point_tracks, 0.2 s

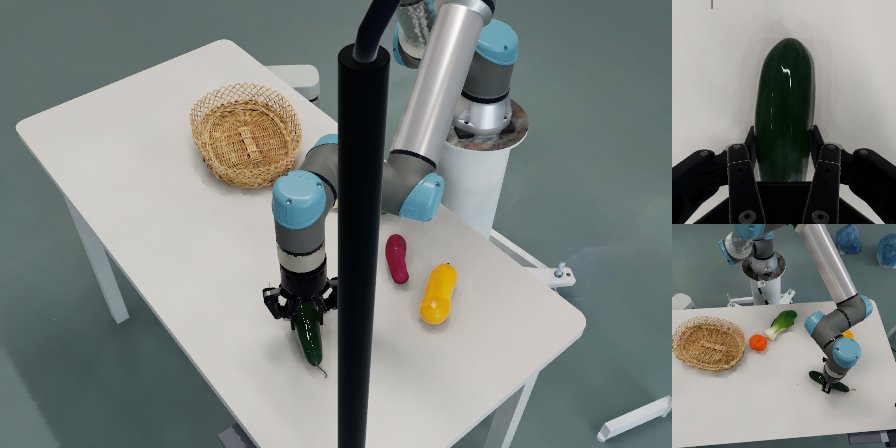R -52 168 1207, 0 68 73, 98 -14 13, 47. Camera 1012, 0 -69 -73
0: (304.0, 277.0, 1.120)
1: (287.6, 323.1, 1.203)
2: (325.2, 316.9, 1.211)

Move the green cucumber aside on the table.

0: (303.9, 276.5, 1.118)
1: (298.7, 320.8, 1.204)
2: (314.0, 318.4, 1.208)
